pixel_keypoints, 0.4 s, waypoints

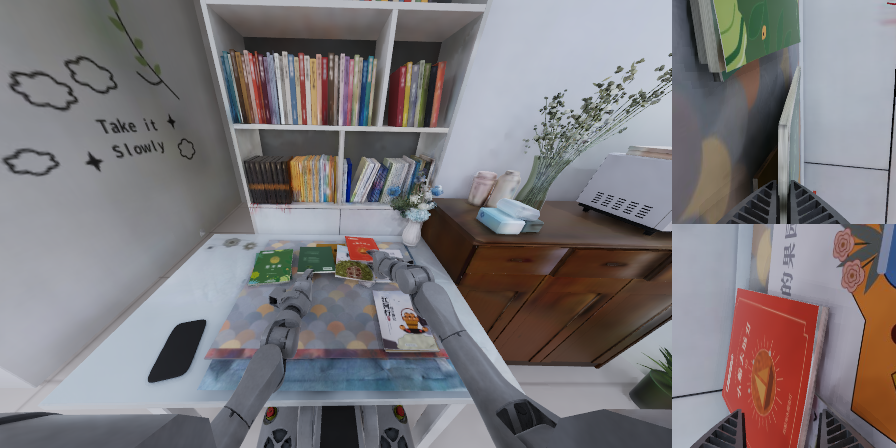R 153 157 860, -22 0 98, 9 100 2, 49. L -107 204 796, 11 -27 96, 4 -96 -28, 5. Base. Camera 610, 2 -87 -49

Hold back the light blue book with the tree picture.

R545561503533540503534566502 L462601482472572486472576481
